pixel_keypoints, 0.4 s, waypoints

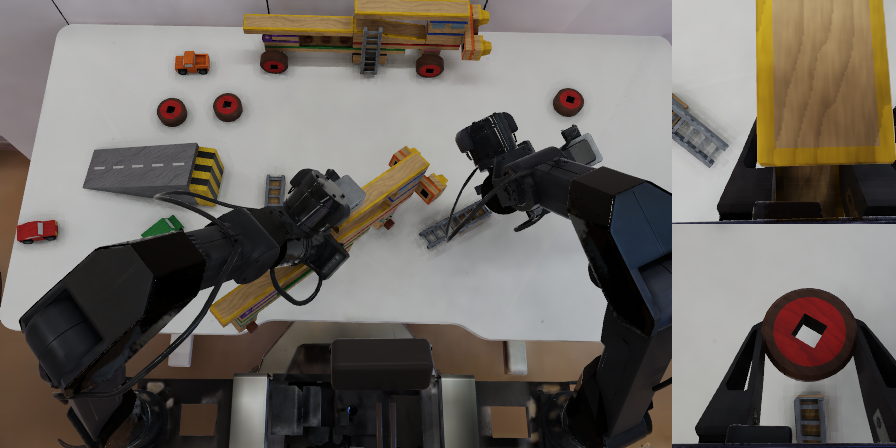R 320 -76 903, 55 -18 82, 43 90 -9, 51. L -8 21 865, 37 -1 93, 66 71 -25, 31. Camera 954, 0 -32 -95

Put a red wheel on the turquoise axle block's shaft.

R684441498702414496710439500 L488512499516494507505484496
